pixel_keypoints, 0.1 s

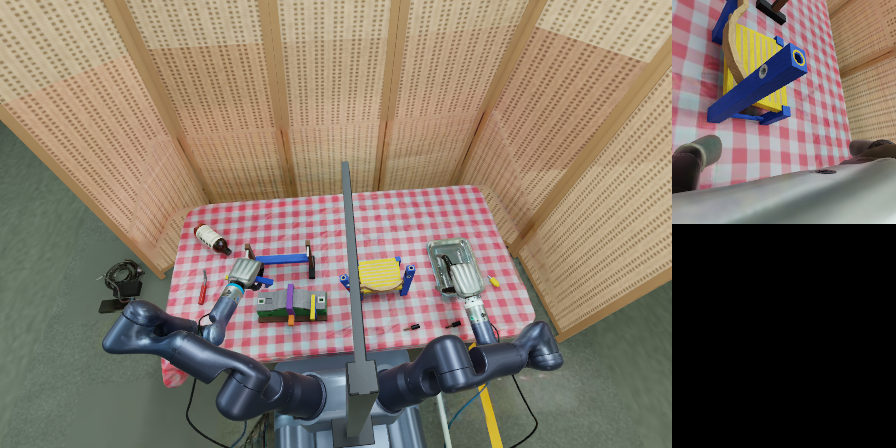R 348 161 1179, -66 -9 74, -2 -99 -13, 96, tips -15 68 141, -24 151 148, -30 76 98, -43 78 82, -58 81 72. L -252 188 1175, 36 42 83, 10 -90 42, 18, tips -4 93 114, 16 109 145, 17 78 90, 32 83 76, 51 85 69. Camera 1282, -2 -56 -83

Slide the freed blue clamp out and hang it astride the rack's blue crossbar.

L407557512429569507428577512t500500500i500500500
